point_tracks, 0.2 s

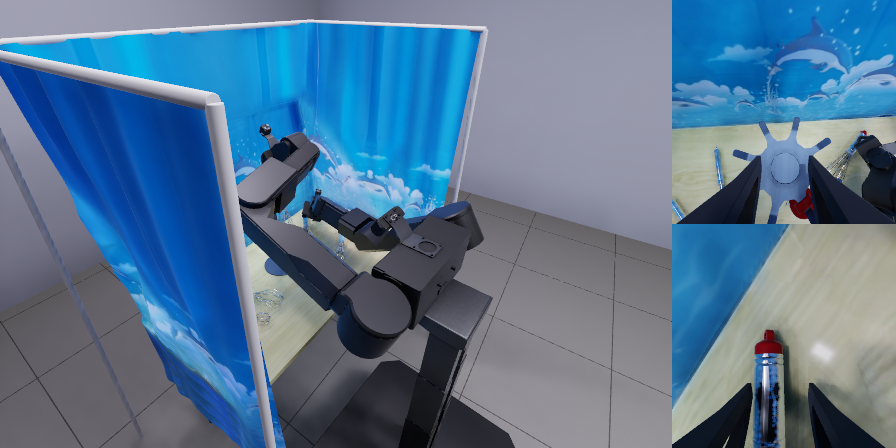R -126 -31 1530, -35 35 87, 92 28 26, 42. L -222 -185 1071, -60 26 76, 62 -45 65, 36. Base. Camera 871, 0 -83 -56
0: (316.7, 207.3, 1.426)
1: (302.7, 215.5, 1.522)
2: (315.3, 219.3, 1.538)
10: (285.8, 151.8, 0.981)
11: (274.5, 164.8, 1.090)
12: (261.7, 170.6, 1.053)
base: (0.000, 0.000, 0.000)

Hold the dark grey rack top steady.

0: (316.2, 208.1, 1.428)
1: (302.2, 216.2, 1.524)
2: (314.8, 220.0, 1.540)
10: (286.0, 151.9, 0.981)
11: (274.8, 164.7, 1.090)
12: (261.7, 170.7, 1.053)
